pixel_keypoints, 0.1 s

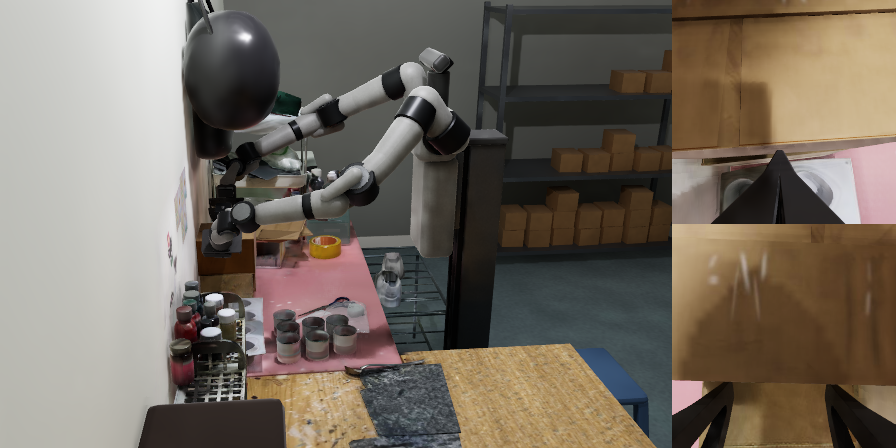R -316 20 1991, 6 96 -26, -99 2 -13, 57. L -298 81 1854, -3 43 90, 100 -1 4, 0. Camera 897, 0 -94 -34

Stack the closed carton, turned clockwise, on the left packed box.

R392453501408511502379513501 L385518498394546498387546498
